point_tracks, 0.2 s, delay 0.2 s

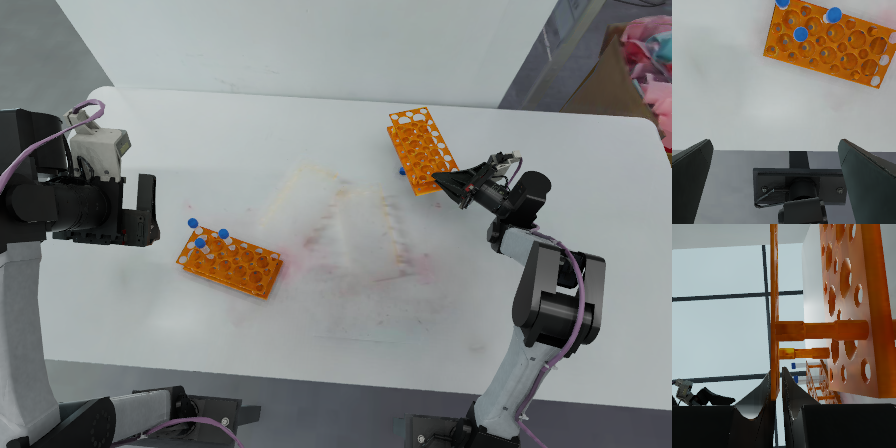R 232 -108 839, -71 -61 35, 2 48 88, 4. L -329 8 585, 1 -5 100, 100 9 0, 87. Camera 854, 1 -44 -90
0: (484.0, 207.5, 0.797)
1: (439.9, 172.8, 0.829)
2: (437.6, 179.1, 0.850)
10: (72.2, 235.3, 0.465)
11: (160.8, 231.8, 0.584)
12: (93.1, 226.0, 0.585)

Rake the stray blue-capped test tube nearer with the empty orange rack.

0: (459.9, 192.6, 0.841)
1: (419.8, 159.6, 0.875)
2: (418.3, 164.9, 0.892)
10: (72.1, 235.2, 0.465)
11: (160.7, 231.7, 0.584)
12: (93.1, 225.8, 0.585)
